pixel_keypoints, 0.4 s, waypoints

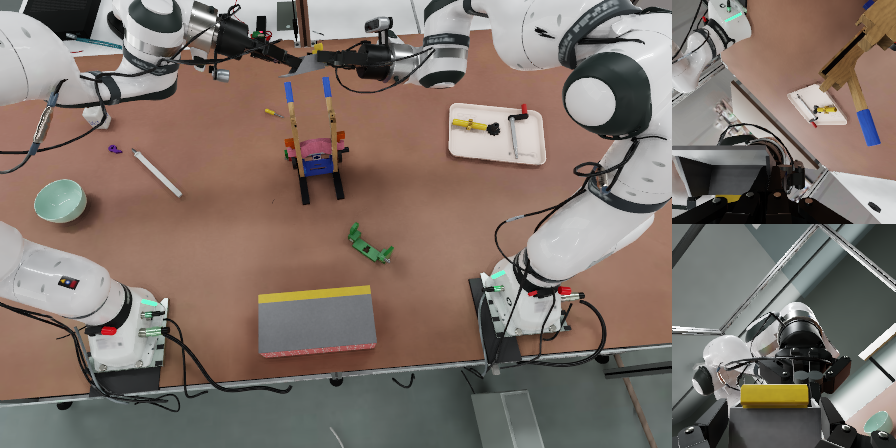R -50 -364 844, -94 6 -32, -32 -34 88, 79. L -92 -363 870, 90 19 40, -33 -33 89, 3. Camera 1050, -1 -42 -91

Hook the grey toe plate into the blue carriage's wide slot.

R526259499483252494469255501 L407226494459255491461255498
